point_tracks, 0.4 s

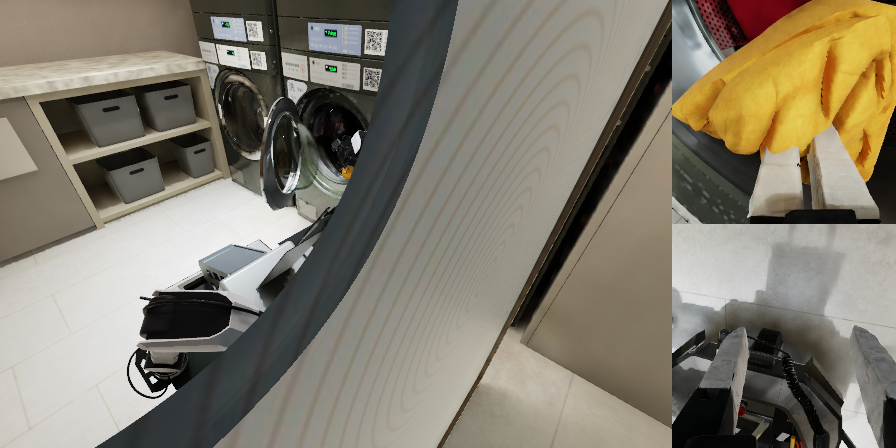R -22 371 721, 32 77 55, -57 63 -54, 60. L 78 -333 1587, 22 -20 96, 72 -63 -30, 9. Camera 1182, 0 -81 -59
0: (307.2, 357.9, 0.654)
1: (336.5, 370.4, 0.742)
2: (316.2, 401.7, 0.700)
10: (347.0, 158.1, 1.472)
11: (353.6, 156.2, 1.582)
12: (349.4, 160.1, 1.591)

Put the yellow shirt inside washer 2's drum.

0: (307.2, 357.8, 0.655)
1: (336.4, 370.3, 0.743)
2: (316.1, 401.8, 0.700)
10: (351.8, 160.8, 1.513)
11: (357.6, 158.0, 1.622)
12: (354.9, 160.7, 1.629)
